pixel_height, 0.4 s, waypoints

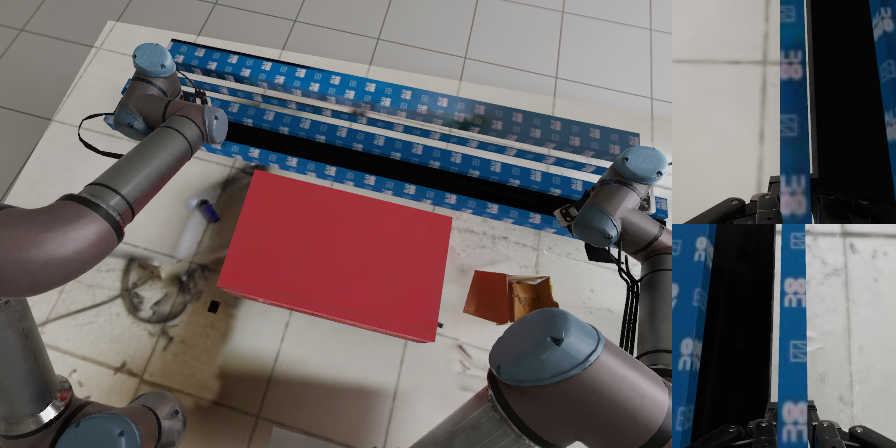R 635 881 302, 22 97 -6, -25 0 -97, 25. L -448 881 585, -22 97 6, 26 0 97, 25. Camera 938, 0 94 33, 100 0 0

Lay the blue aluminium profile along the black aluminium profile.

R577228052500500500475 L181135052500500500475
